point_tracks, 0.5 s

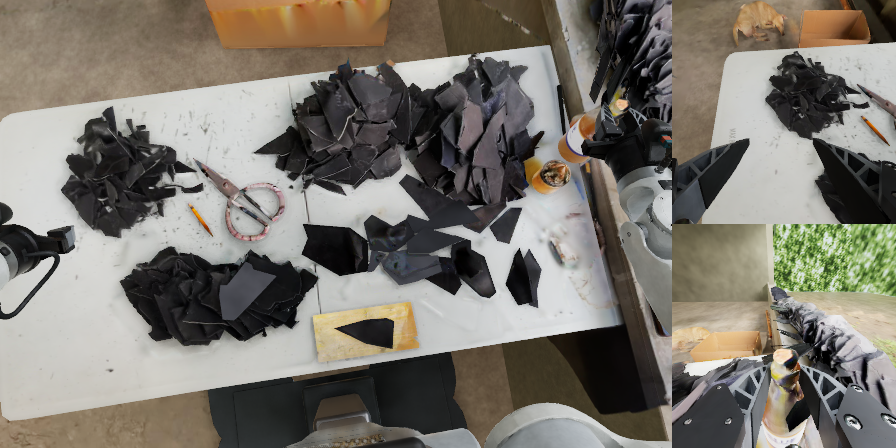R 473 -189 855, 3 -82 57, 100 3 -2, 28. L -500 17 865, -4 -27 96, 100 -7 2, 78. Camera 987, 0 -24 -97
0: (635.3, 166.6, 0.786)
1: (599.6, 113.0, 0.855)
2: (627.7, 113.6, 0.854)
10: (4.4, 256.8, 0.750)
11: (74.7, 231.8, 0.866)
12: (17.2, 235.7, 0.864)

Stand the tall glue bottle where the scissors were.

0: (662.0, 152.3, 0.721)
1: (630.0, 95.1, 0.789)
2: (642.8, 95.4, 0.788)
10: (4.4, 256.9, 0.750)
11: (74.8, 231.9, 0.866)
12: (17.2, 235.8, 0.864)
